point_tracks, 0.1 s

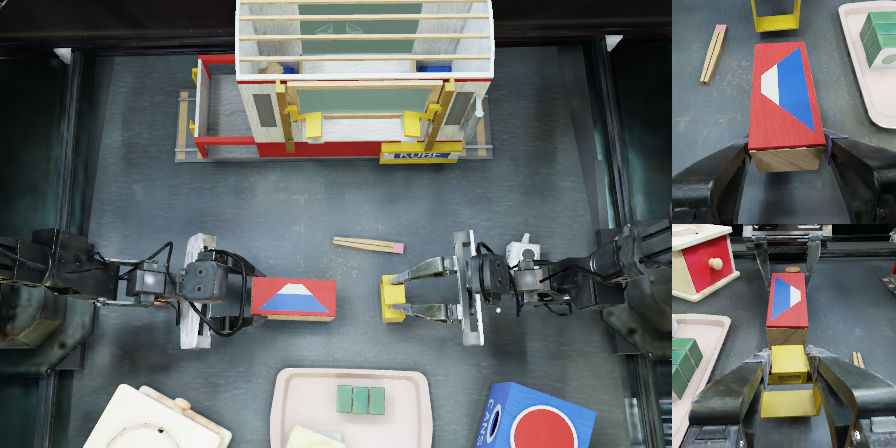R 85 96 890, -99 8 14, -4 -97 26, 26. L -109 104 925, 84 16 52, -1 96 -27, 52. Camera 976, 0 -26 -96
0: (488.1, 288.1, 0.873)
1: (399.6, 310.8, 0.884)
2: (397.4, 277.5, 0.896)
10: (177.7, 288.7, 0.862)
11: (258.3, 322.9, 0.915)
12: (260.5, 272.9, 0.934)

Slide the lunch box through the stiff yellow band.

0: (469.0, 282.7, 0.880)
1: (381.4, 299.7, 0.891)
2: (379.9, 285.1, 0.896)
10: (189.5, 286.8, 0.864)
11: (270.3, 306.5, 0.921)
12: (271.2, 285.4, 0.929)
